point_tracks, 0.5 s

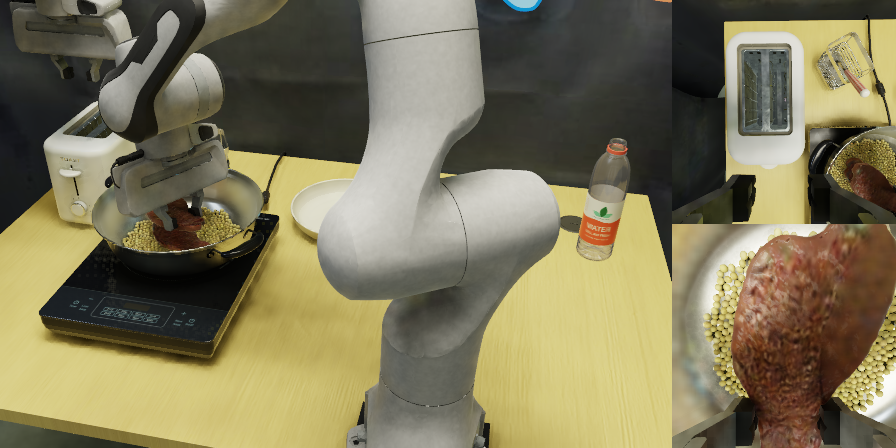R -248 -11 1157, 16 93 34, 63 -36 69, 37. L -437 -257 1218, 0 84 55, 97 13 -20, 35. Camera 745, 0 -84 -55
0: (165.1, 145.8, 1.115)
1: (168.9, 223.6, 1.137)
2: (196.4, 210.9, 1.176)
10: (65.2, 2.7, 1.152)
11: (94.4, 74.8, 1.213)
12: (65.7, 72.1, 1.224)

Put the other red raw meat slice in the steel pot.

0: (166.4, 156.5, 1.126)
1: (171.2, 232.9, 1.149)
2: (196.3, 221.0, 1.185)
10: (65.2, 2.7, 1.152)
11: (94.7, 74.8, 1.213)
12: (65.3, 72.0, 1.224)
